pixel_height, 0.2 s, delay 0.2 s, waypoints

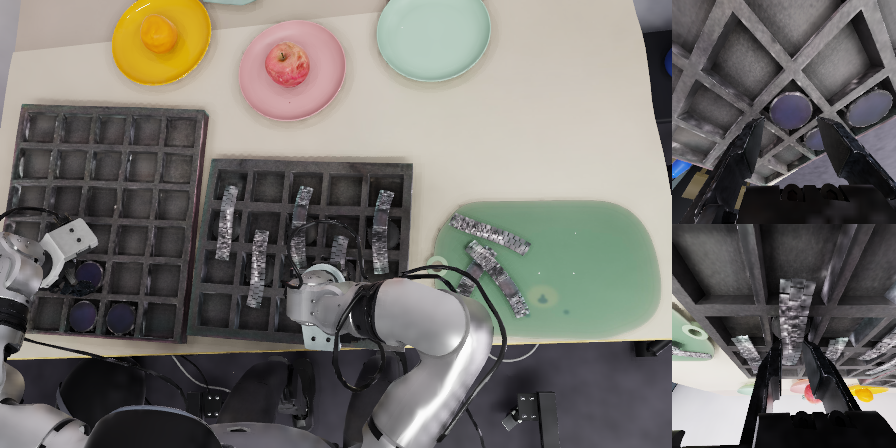R -128 809 109, 4 96 28, -100 2 7, 21. L -553 818 120, -1 100 -1, 67 0 -75, 57. Camera 867, -15 96 22, 99 16 0

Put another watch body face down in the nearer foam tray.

R338275046501500499488 L086277033500500499501
